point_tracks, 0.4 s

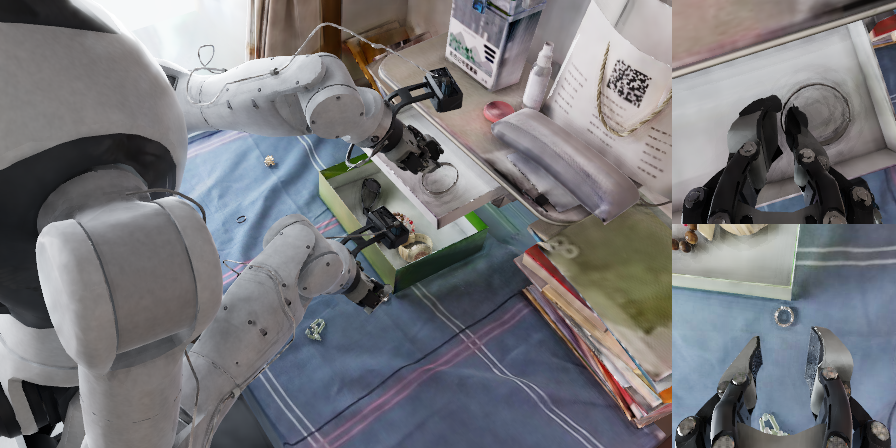R 64 113 1046, 45 27 85, 60 62 -52, 39. L 154 -96 978, 68 31 67, 28 73 -62, 3. Camera 920, 1 -64 -77
0: (342.3, 276.1, 0.944)
1: (362.8, 278.5, 1.061)
2: (384.5, 301.7, 1.030)
10: (385.1, 133.8, 0.898)
11: (434.3, 169.0, 0.971)
12: (428.9, 159.4, 0.985)

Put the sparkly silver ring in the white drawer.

0: (342.3, 276.0, 0.944)
1: (362.8, 278.5, 1.061)
2: (384.2, 301.4, 1.031)
10: (387.6, 135.4, 0.901)
11: (437.2, 174.9, 0.970)
12: (428.1, 158.5, 0.994)
